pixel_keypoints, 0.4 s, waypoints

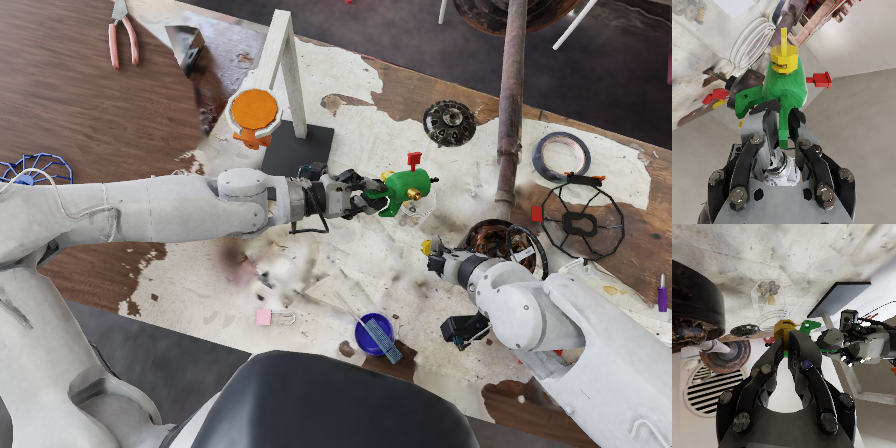R 173 47 660, -26 -22 94, -96 0 -27, 4. L 82 -59 693, 95 -11 28, 5 -87 -50, 9. Camera 833, 0 -27 -96

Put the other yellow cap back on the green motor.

R653545483606491461596494460 L482460500544444503544459497
